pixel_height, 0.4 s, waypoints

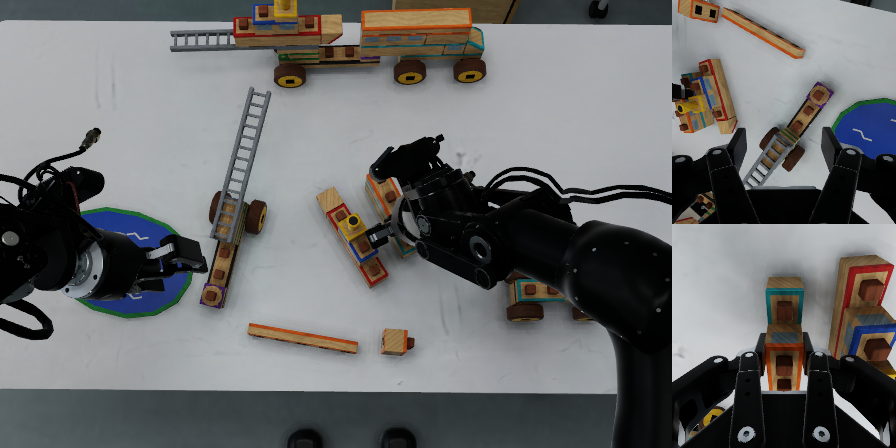R 95 954 261, -11 97 23, -90 0 -44, 34. L -193 820 155, 42 90 9, -87 43 -26, 66. Camera 1005, 0 97 26, 100 0 0

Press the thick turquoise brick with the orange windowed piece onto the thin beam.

R403219064500500500466 L180275185500500500501
